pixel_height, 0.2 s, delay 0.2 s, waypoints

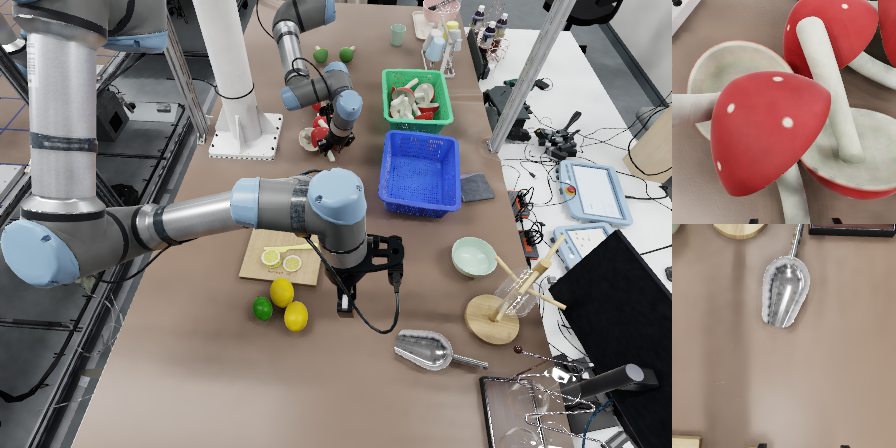R 33 679 294, 9 99 -6, -8 -5 -100, 52. L -9 956 1007, -19 93 31, 92 5 39, 51. Camera 1011, 1 82 58, 100 -1 0

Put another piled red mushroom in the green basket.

R349299332500500500501 L330155027500500501501
